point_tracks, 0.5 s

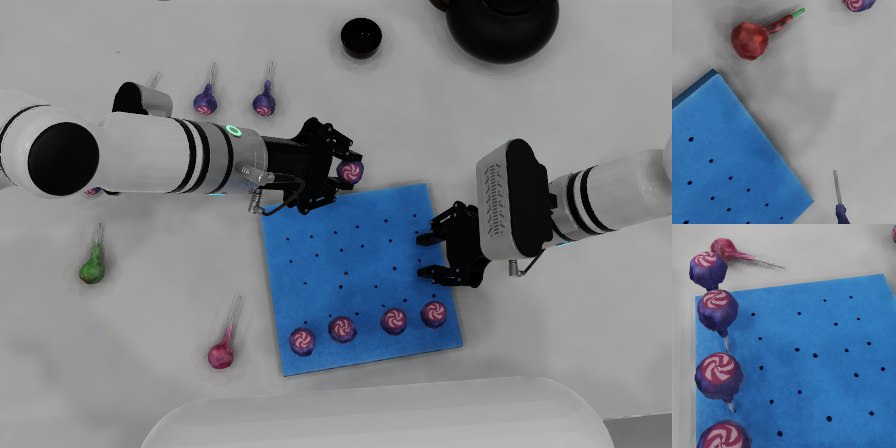R 102 35 781, -59 25 77, 1 -95 32, 31. L 10 -55 716, 63 -1 77, 28 -93 -24, 23. Camera 774, 0 -33 -94
0: (513.8, 228.7, 0.689)
1: (429.6, 278.2, 0.773)
2: (428.3, 233.7, 0.789)
10: (260.7, 162.4, 0.623)
11: (351.8, 149.5, 0.711)
12: (339.8, 189.8, 0.721)

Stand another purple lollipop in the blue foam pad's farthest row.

0: (515.4, 230.7, 0.690)
1: (432.0, 280.2, 0.775)
2: (430.5, 236.2, 0.792)
10: (312.2, 177.9, 0.620)
11: (382.6, 172.3, 0.719)
12: (393.2, 201.2, 0.711)
